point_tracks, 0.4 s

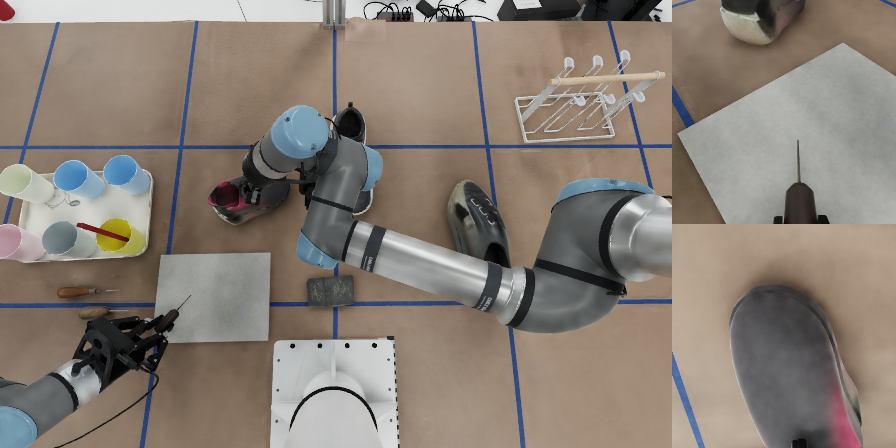R -201 -88 806, -49 17 86, -4 98 -21, 0. L -372 217 786, 34 -26 91, 81 57 -14, 27. Camera 859, 1 -27 -96
0: (261.8, 167.9, 0.703)
1: (245.2, 179.8, 0.808)
2: (244.4, 188.6, 0.804)
10: (113.6, 357.4, 0.678)
11: (171.3, 331.4, 0.783)
12: (155.0, 317.9, 0.790)

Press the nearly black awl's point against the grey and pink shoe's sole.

0: (262.5, 169.2, 0.705)
1: (246.1, 181.2, 0.810)
2: (245.3, 189.8, 0.806)
10: (142.7, 348.4, 0.651)
11: (173.2, 317.7, 0.768)
12: (164.2, 313.4, 0.765)
